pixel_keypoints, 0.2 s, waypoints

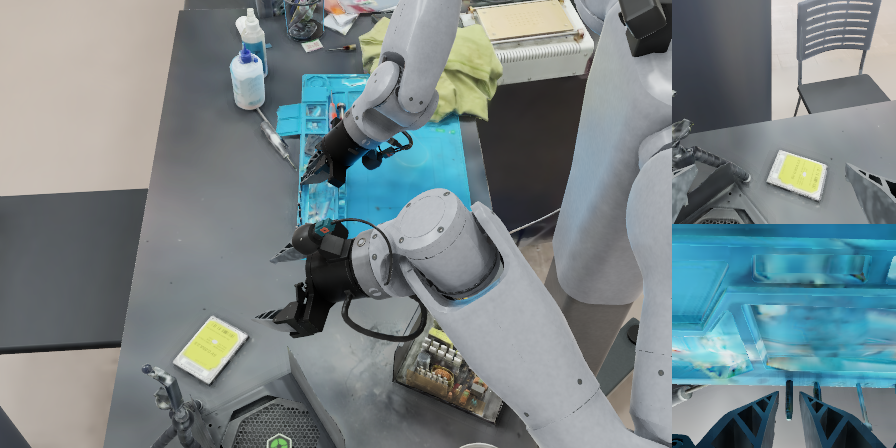R -51 -81 1394, -62 49 62, -2 77 -64, 10. L -78 80 959, -78 24 58, 21 -77 60, 83. Camera 1056, -1 -63 -78

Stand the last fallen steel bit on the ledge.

R518371496475421495475436498
